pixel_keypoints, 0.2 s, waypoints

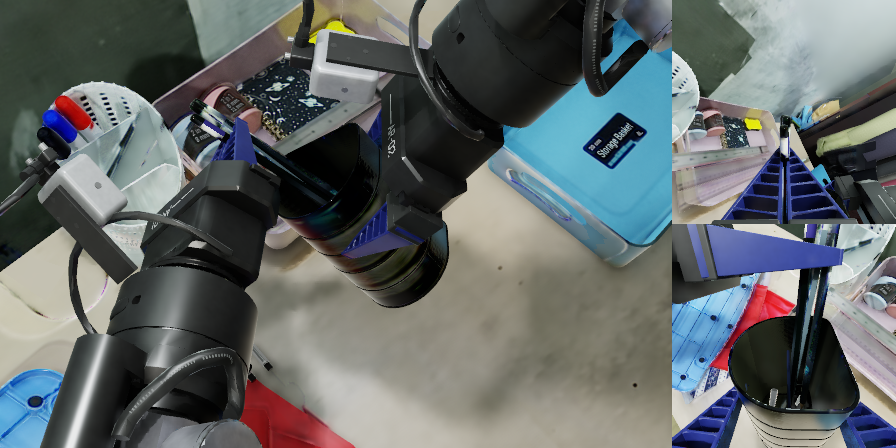R 13 -12 602, -58 51 63, 3 -76 65, 78. L -77 -71 581, 6 -80 59, 63 -43 -65, 5. Camera 724, 0 -46 -89

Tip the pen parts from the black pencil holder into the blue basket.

R645357494540534518539452474 L355517438390304447375326442
